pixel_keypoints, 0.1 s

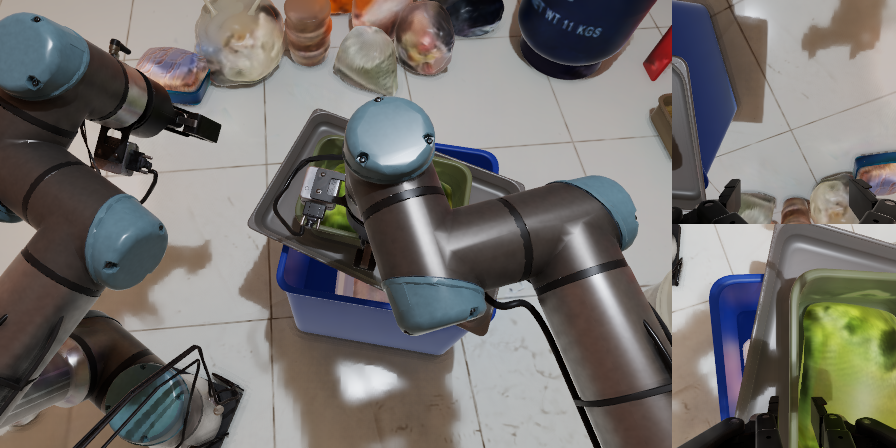R 54 16 690, 4 28 96, 26 -93 26, 30. L -228 -146 729, 14 1 99, -95 -28 14, 88. Camera 1016, 1 -45 -89

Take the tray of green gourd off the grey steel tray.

R541490554533548545541502544
